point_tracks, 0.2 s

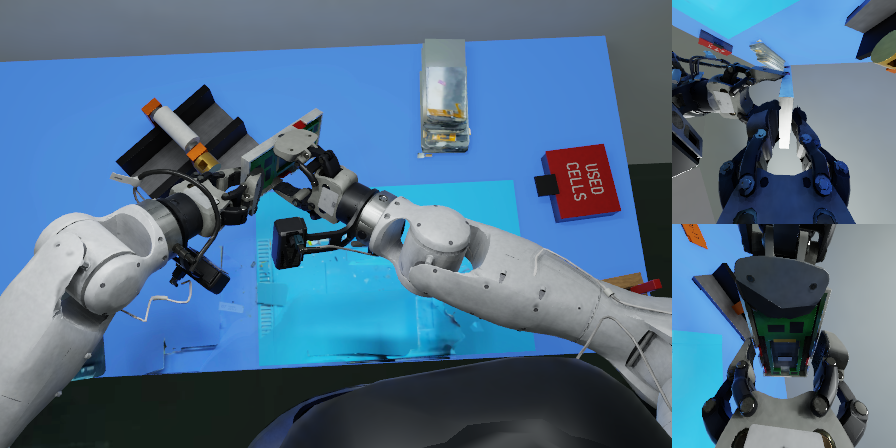R -77 -84 871, -83 -47 31, 13 -69 -72, 83. L -114 -59 846, 61 -41 68, -77 -50 39, 14. Camera 1005, 0 -25 -97
0: (352.6, 203.2, 0.834)
1: (277.8, 189.9, 0.907)
2: (282.4, 133.5, 0.834)
10: (181.9, 216.0, 0.764)
11: (242.0, 173.9, 0.852)
12: (260.4, 186.1, 0.839)

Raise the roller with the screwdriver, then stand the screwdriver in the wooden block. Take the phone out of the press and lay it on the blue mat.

0: (352.6, 203.2, 0.834)
1: (278.6, 179.4, 0.893)
2: (281.4, 145.6, 0.849)
10: (182.0, 216.0, 0.764)
11: (245.9, 176.3, 0.849)
12: (256.6, 183.5, 0.842)
